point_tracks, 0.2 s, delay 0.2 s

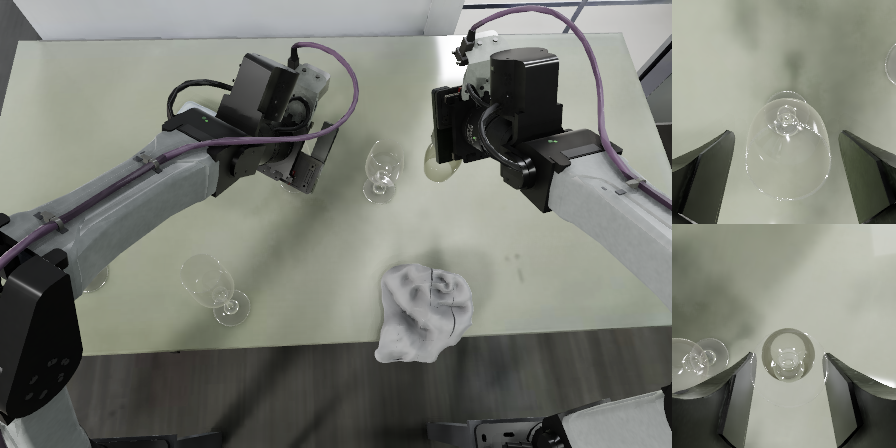R 176 -137 705, -21 -44 87, 96 -24 11, 55. L -72 -100 731, 29 -20 93, 87 47 -17, 86. Camera 718, 2 -37 -93
0: (494.5, 157.8, 0.600)
1: (430.4, 137.9, 0.701)
2: (477.3, 126.9, 0.709)
10: (254.7, 166.4, 0.619)
11: (319.3, 174.9, 0.723)
12: (260.7, 144.1, 0.740)

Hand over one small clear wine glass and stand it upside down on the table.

0: (493.4, 158.3, 0.604)
1: (443.0, 136.1, 0.708)
2: (463.9, 131.1, 0.712)
10: (257.0, 165.8, 0.625)
11: (321.9, 172.2, 0.727)
12: (263.6, 141.7, 0.745)
